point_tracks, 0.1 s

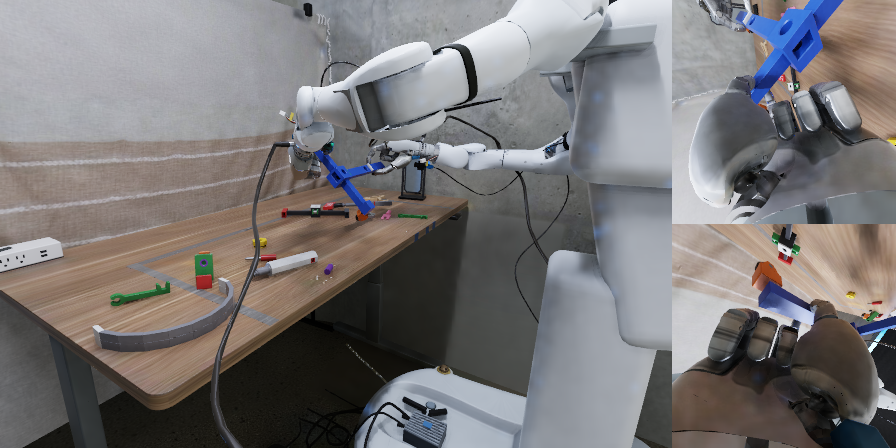R 122 -183 1202, -74 66 17, 66 75 -6, 25, tips -48 -145 233, -46 -178 233, -20 -142 134, 1 -143 131, 21 -149 123. L -36 -193 1043, 66 1 75, -60 60 52, 17, tips -62 152 217, -63 179 218, -32 149 122, -11 151 120, 9 157 112. Camera 329, 0 -96 -27
0: (401.3, 142.7, 1.181)
1: (368.7, 163.0, 1.203)
2: (377.8, 173.2, 1.200)
3: (-0.048, -0.145, 0.233)
4: (-0.046, -0.178, 0.233)
5: (-0.020, -0.142, 0.134)
6: (0.001, -0.143, 0.131)
7: (0.021, -0.149, 0.123)
10: (291.7, 149.0, 0.953)
11: (319.7, 160.4, 1.053)
12: (327.3, 151.4, 1.034)
13: (-0.062, 0.152, 0.217)
14: (-0.063, 0.179, 0.218)
15: (-0.032, 0.149, 0.122)
16: (-0.011, 0.151, 0.120)
17: (0.009, 0.157, 0.112)

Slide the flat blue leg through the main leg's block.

0: (401.2, 142.8, 1.179)
1: (371.0, 166.0, 1.200)
2: (375.1, 170.6, 1.199)
4: (-0.046, -0.177, 0.233)
10: (292.6, 149.2, 0.955)
11: (322.5, 158.4, 1.049)
12: (326.6, 153.4, 1.039)
